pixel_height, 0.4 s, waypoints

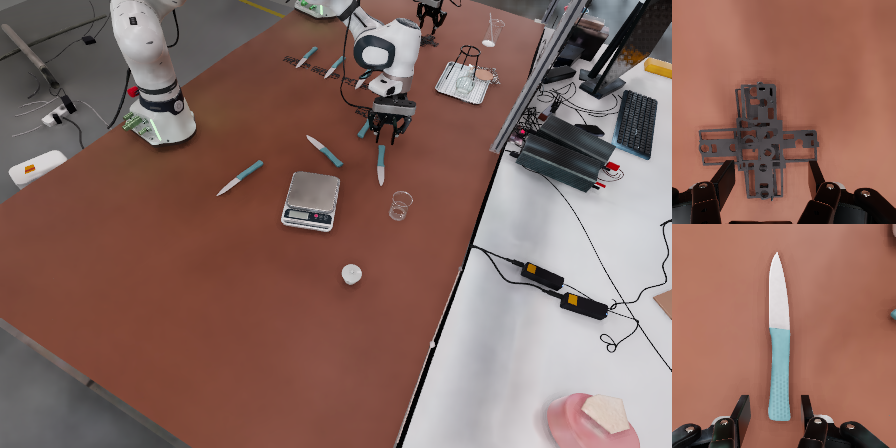R 226 791 933, -1 98 -18, -99 1 10, 46. L 495 804 1746, 1 100 -1, -75 1 66, 66. Camera 848, 6 81 59, 100 -8 0

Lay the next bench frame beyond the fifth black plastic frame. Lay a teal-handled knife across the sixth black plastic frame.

R385140057500500500501 L430029055498501498501
